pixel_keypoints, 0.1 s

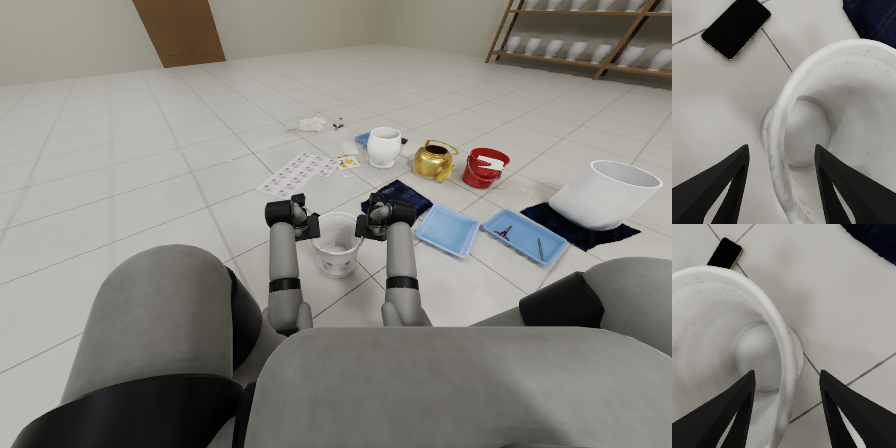R 97 27 736, -22 20 96, 97 18 18, 50. L -85 29 735, 24 19 95, 96 -19 -21, 51. Base. Camera 742, 0 -69 -72

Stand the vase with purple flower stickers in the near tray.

R540505515515511511536517514 L462506516487512512466518515 B500500500
